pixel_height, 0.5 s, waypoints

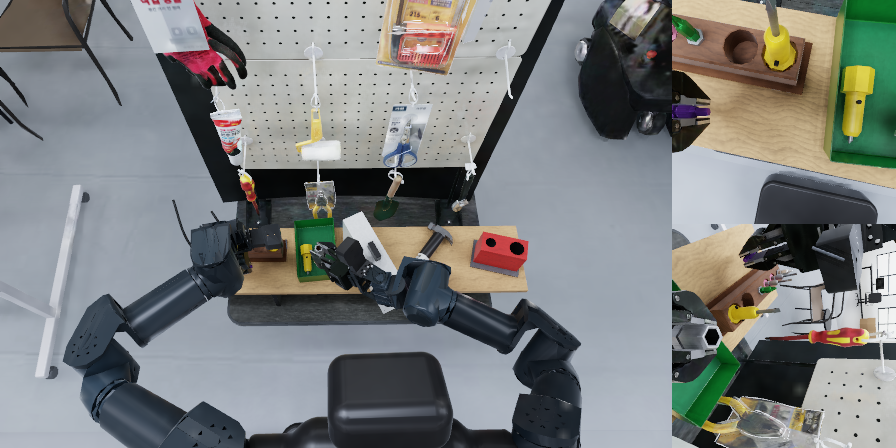R -62 1058 449, -71 38 59, 64 0 77, 20. L -251 1102 429, 5 100 3, 19 2 -98, 11. Camera 1322, -2 90 44, 100 2 0

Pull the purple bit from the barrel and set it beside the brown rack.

R319252265500500500480 L245273184497501505489
